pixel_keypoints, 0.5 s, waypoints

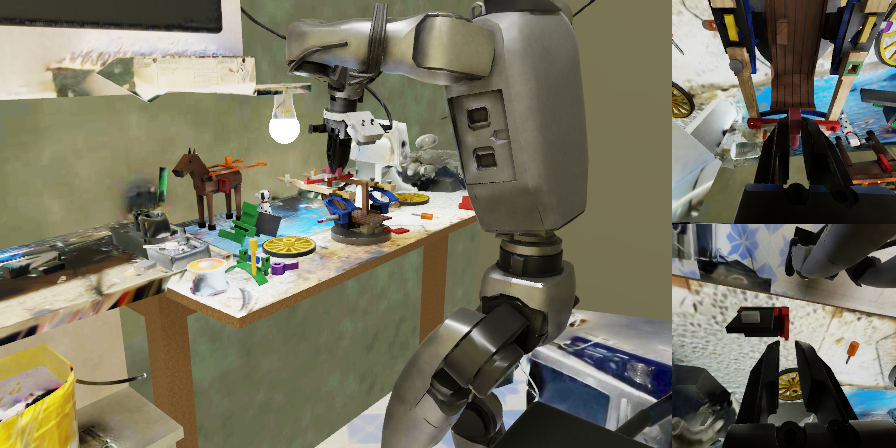R 277 -91 1123, -3 97 26, -52 21 -83, 14. L 2 -102 991, -9 91 39, -79 18 -59, 10. Camera 302, 0 -96 -29

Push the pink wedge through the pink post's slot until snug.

R639346500636432502630436498 L506317503496416507504415501
